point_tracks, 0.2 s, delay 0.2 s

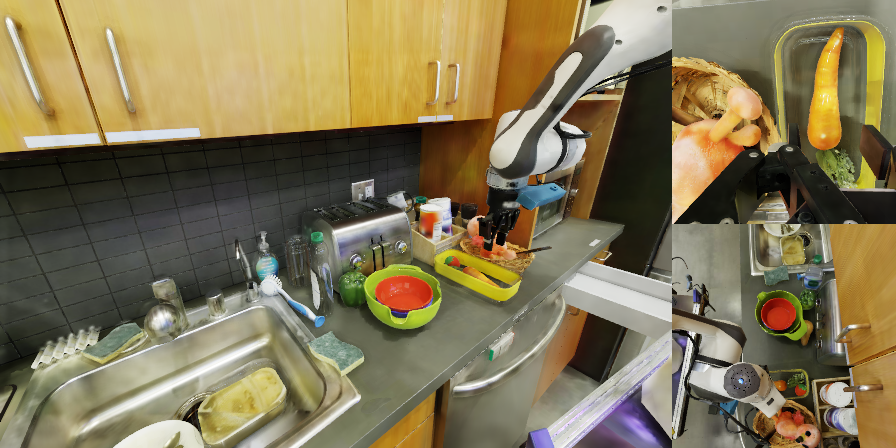R 439 56 749, 6 91 41, -88 24 -42, 48. Camera 630, -6 -94 -35
0: (502.5, 203.5, 0.700)
1: (501.7, 240.9, 0.763)
2: (486.2, 247.6, 0.735)

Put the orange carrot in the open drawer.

0: (497.2, 205.5, 0.700)
1: (498.2, 243.0, 0.760)
2: (482.9, 250.2, 0.731)
